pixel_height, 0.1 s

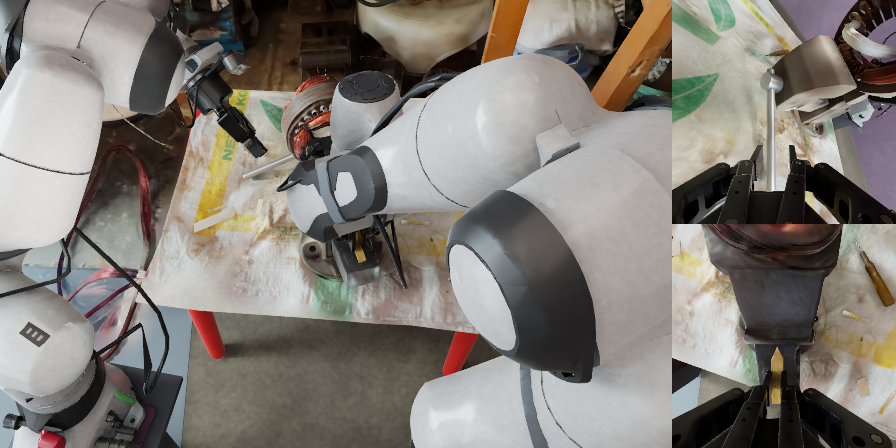R 35 877 547, 0 100 0, 96 0 28, 13. L -151 936 793, 65 51 -56, -5 -71 -70, 34. Camera 993, 0 83 55, 100 0 0

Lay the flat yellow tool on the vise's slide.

R357248097499499500487 L270166033502500503501
